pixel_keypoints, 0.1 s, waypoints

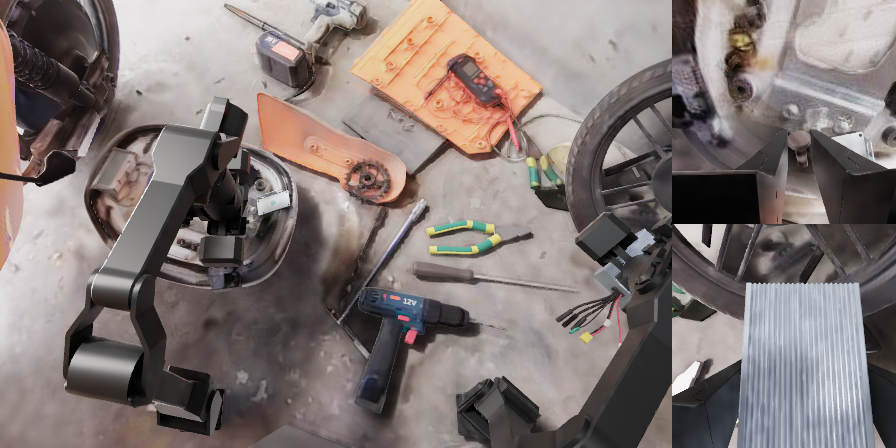R 445 64 687, 41 -5 91, 66 71 -26, 60. L -166 -3 771, 1 34 94, 0 -94 34, 11. Camera 853, -1 -34 -94

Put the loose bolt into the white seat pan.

R813584500786551492808579508 L386461517403494512403510517
